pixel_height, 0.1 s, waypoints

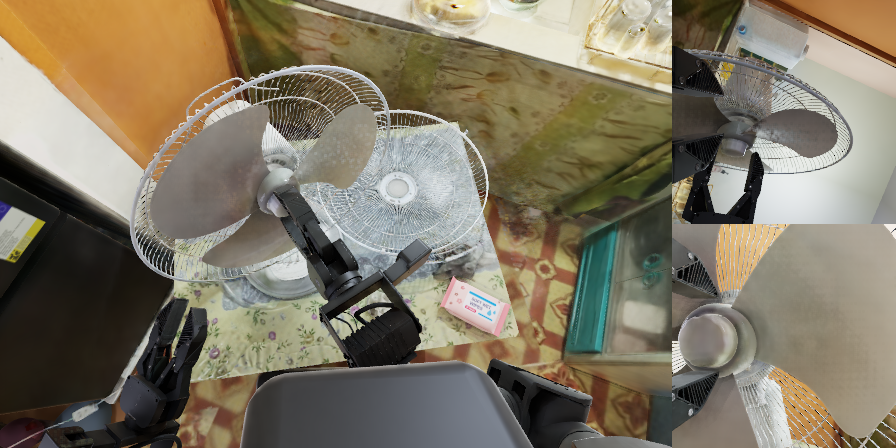R -77 524 227, -55 14 82, 0 98 -18, 66. L -218 552 72, 33 -25 91, 83 -38 -41, 36. Camera 898, 0 94 35, 100 0 0

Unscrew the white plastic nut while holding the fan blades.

R286205374500500499499 L194307353506499494499
